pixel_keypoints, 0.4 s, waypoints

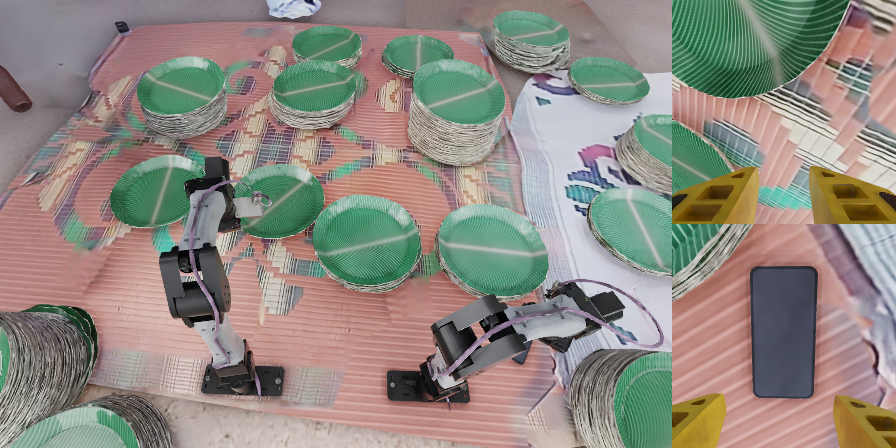R 483 255 878, 15 34 93, 83 47 -31, 59. L -300 -13 1018, -13 25 96, 27 94 -21, 27. Camera 982, 0 -57 -82

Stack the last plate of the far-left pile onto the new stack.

R718650500681642501716671499 L344444564355477556345456550
